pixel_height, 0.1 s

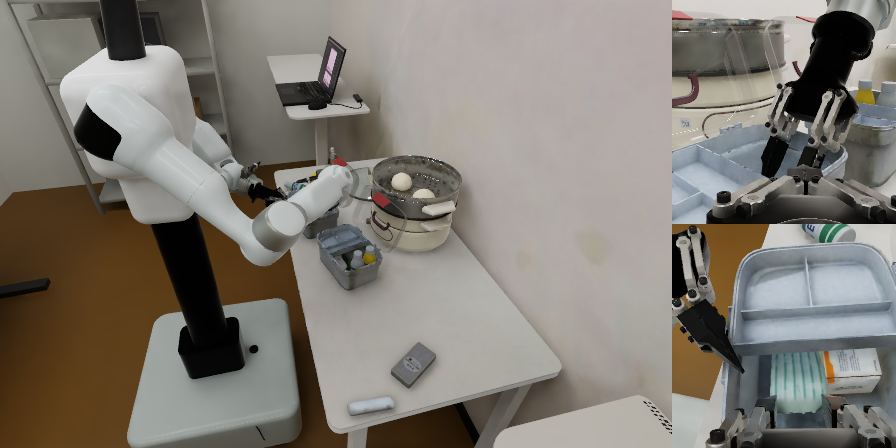R -87 766 1077, -29 79 54, 91 4 42, 37. L -132 724 1072, 89 19 -41, -42 0 -91, 0. Camera 822, 0 59 80, 100 0 0

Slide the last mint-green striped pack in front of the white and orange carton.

R312218049495499496487 L299209095501500501500
